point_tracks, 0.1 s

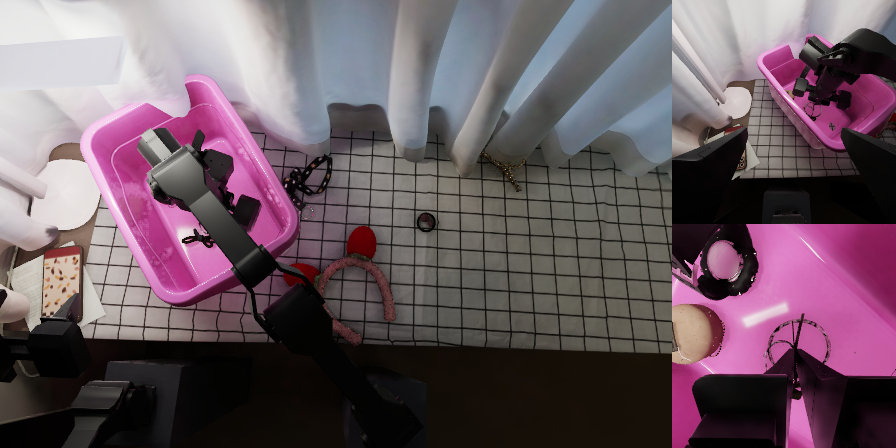R -234 -31 853, -5 15 99, 94 34 -1, 1. L -355 91 514, 4 -52 85, 100 5 -2, 86. Camera 859, 0 -28 -96
0: (200.6, 195.1, 0.735)
1: (211.5, 206.3, 0.853)
2: (221.7, 210.0, 0.853)
10: (-43.8, 385.8, 0.412)
11: (80.1, 303.4, 0.514)
12: (-8.2, 298.7, 0.515)

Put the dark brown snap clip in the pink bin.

0: (203.7, 194.0, 0.751)
1: (206.6, 205.1, 0.868)
2: (227.9, 212.9, 0.869)
10: (-43.8, 385.8, 0.412)
11: (80.0, 303.4, 0.514)
12: (-8.2, 298.8, 0.515)
